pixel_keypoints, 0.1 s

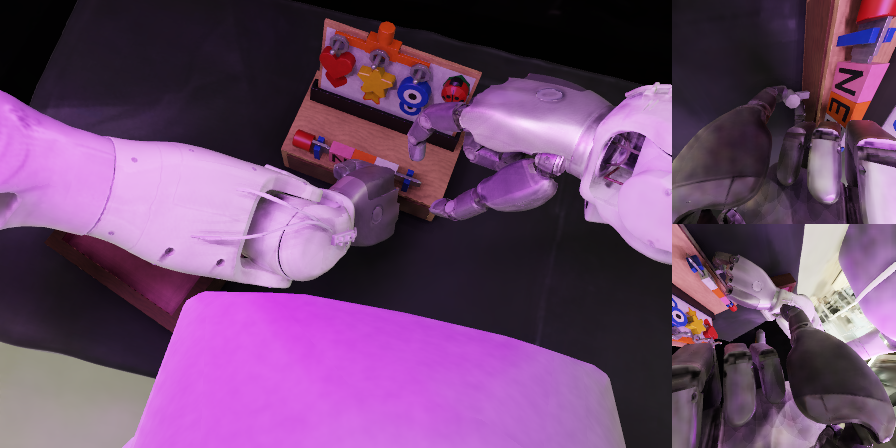R 94 -42 559, -48 38 79, 30 92 -26, 44, tips -52 -69 200, -49 -122 199, -26 -77 97, -6 -78 92, 12 -86 82. L 17 -25 795, -19 -20 96, 92 -37 11, 18, tips -45 83 193, -43 111 193, -27 81 95, -5 83 90, 13 89 80. Camera 794, 0 -28 -96

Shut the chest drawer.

R690336500586387501610483499t500500500i500501500 L536497501520466500507473502i500500500m500500500
